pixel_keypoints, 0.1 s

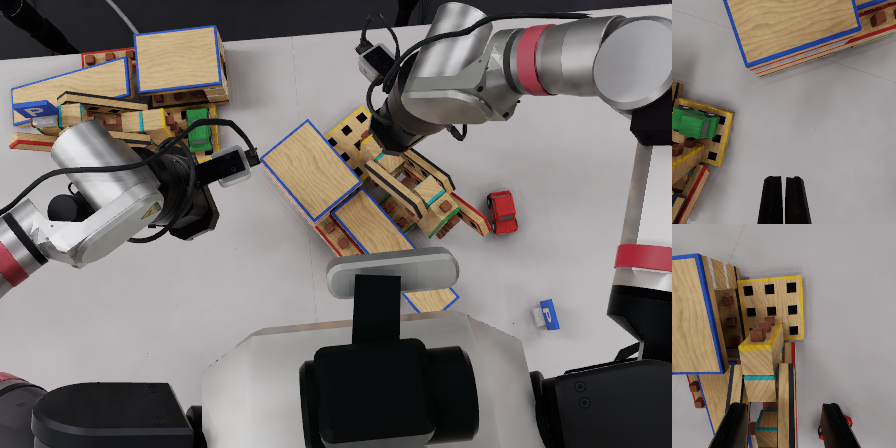R 97 -130 1087, -10 17 98, 81 -56 18, 47. L -188 -37 1069, 24 4 97, 40 91 -14, 0. Camera 1224, 0 -15 -99

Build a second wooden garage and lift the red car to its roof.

R547328514522387516559342511 L325449500368470500362450500
